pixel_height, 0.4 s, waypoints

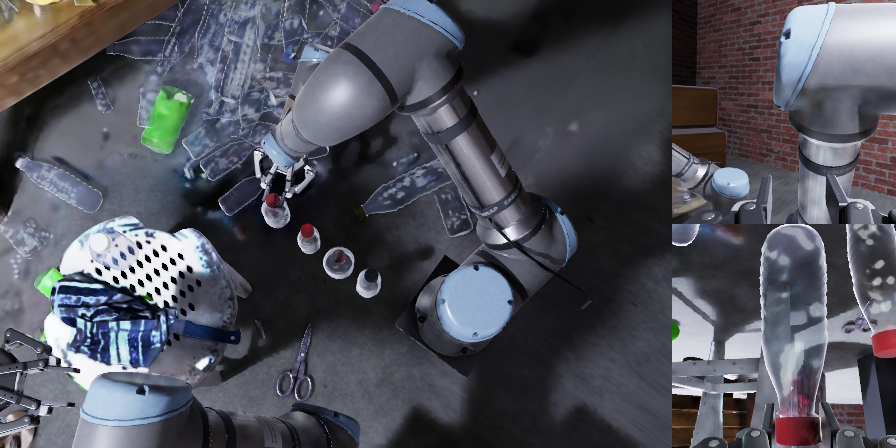R -128 1617 394, -32 50 -80, 93 0 -37, 33. L -345 1055 9, 99 -8 -8, -8 -5 -100, 40. Camera 1844, 0 98 21, 100 0 0

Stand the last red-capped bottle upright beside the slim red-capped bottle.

R276206162500499500467 L067387789500500500499
